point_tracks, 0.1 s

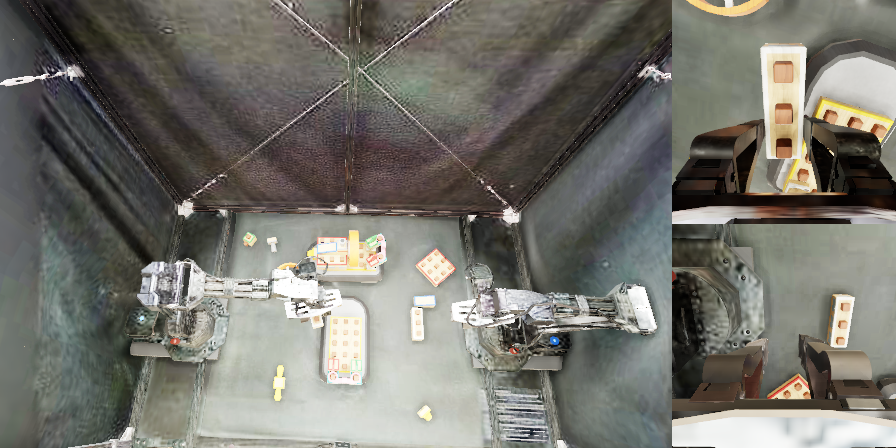R 362 266 1015, -1 45 89, -100 -3 1, 27. L -60 264 1100, -1 45 89, 97 -23 12, 31. Camera 1228, 0 -44 -90
0: (487.1, 312.3, 0.908)
1: (479.6, 323.3, 1.015)
2: (461.9, 322.8, 1.016)
10: (313.4, 304.1, 0.993)
11: (324.0, 312.6, 1.103)
12: (306.8, 317.1, 1.097)

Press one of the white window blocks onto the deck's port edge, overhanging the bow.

0: (487.2, 312.3, 0.908)
1: (479.7, 323.3, 1.015)
2: (461.8, 322.8, 1.015)
10: (326.0, 307.4, 0.982)
11: (331.2, 317.5, 1.090)
12: (324.3, 318.1, 1.089)
